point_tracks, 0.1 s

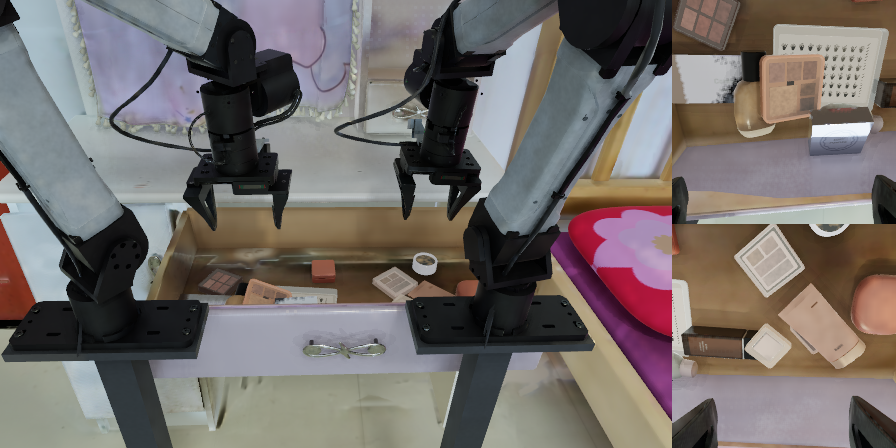R 138 -21 710, -8 83 56, 99 3 10, 66. L -128 -7 668, 2 81 59, 100 -1 -1, 89. Camera 413, 3 -84 -55
0: (444.7, 135.7, 0.643)
1: (399.8, 209.1, 0.706)
2: (455.9, 211.0, 0.714)
10: (233.2, 142.0, 0.597)
11: (284.0, 218.8, 0.667)
12: (207.1, 220.0, 0.669)

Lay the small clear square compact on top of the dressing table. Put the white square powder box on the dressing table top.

0: (439.1, 159.6, 0.657)
1: (394.6, 228.3, 0.721)
2: (452.0, 238.6, 0.711)
10: (247.4, 160.7, 0.609)
11: (297.9, 237.7, 0.668)
12: (221.9, 241.6, 0.670)
